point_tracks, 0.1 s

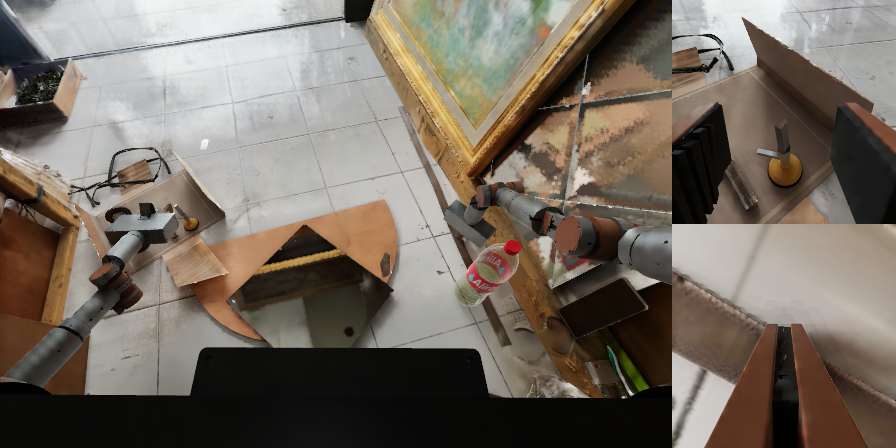R 422 40 1072, 17 39 90, 66 63 -40, 0. L -511 -41 932, -4 -53 85, 100 -4 2, 43. Base. Camera 956, -1 -53 -85
0: (469.7, 221.8, 0.963)
1: (459.6, 234.1, 1.076)
2: (464.5, 238.0, 1.068)
10: (140.8, 232.4, 0.830)
11: (171.4, 209.3, 0.933)
12: (149.8, 210.2, 0.932)
base: (0.000, 0.000, 0.000)

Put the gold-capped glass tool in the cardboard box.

0: (469.9, 221.8, 0.965)
1: (459.9, 234.1, 1.078)
2: (464.8, 238.0, 1.070)
10: (141.2, 232.9, 0.832)
11: (171.7, 209.8, 0.934)
12: (150.3, 210.7, 0.933)
